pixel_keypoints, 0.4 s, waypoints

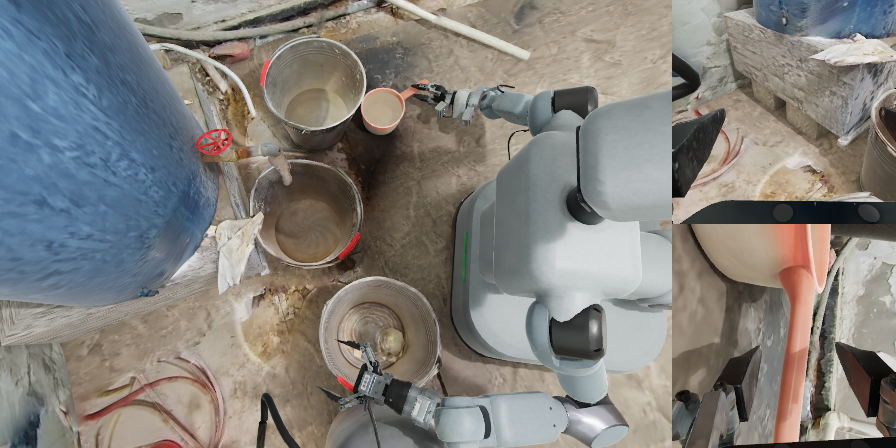R 296 -501 1592, -88 -30 37, -26 -34 -90, 55. L -22 303 926, -89 -29 35, 38 -90 24, 101. Camera 1516, 0 -24 -97

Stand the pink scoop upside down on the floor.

R603309505574308502572293509
